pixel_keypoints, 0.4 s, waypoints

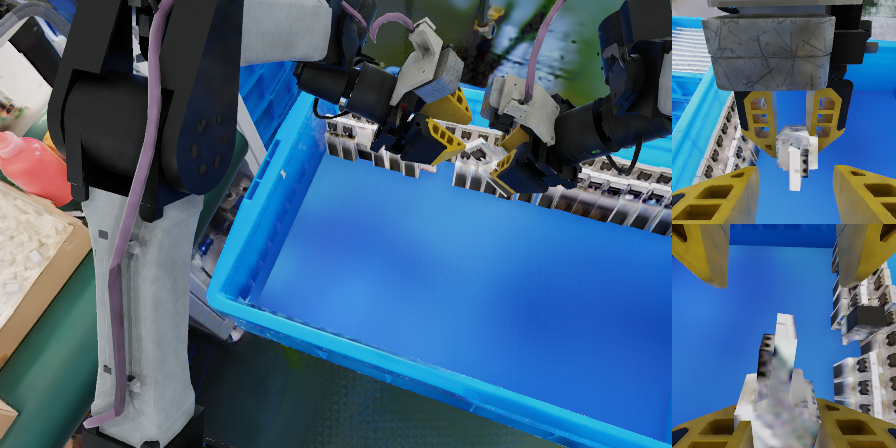R 200 -75 631, -57 19 80, 29 -86 41, 24. L 141 -107 603, 92 37 13, -28 86 -43, 38. Camera 745, -14 -45 -88

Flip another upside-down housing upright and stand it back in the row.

R759359499662418508664399492 L544321513631415513640351514
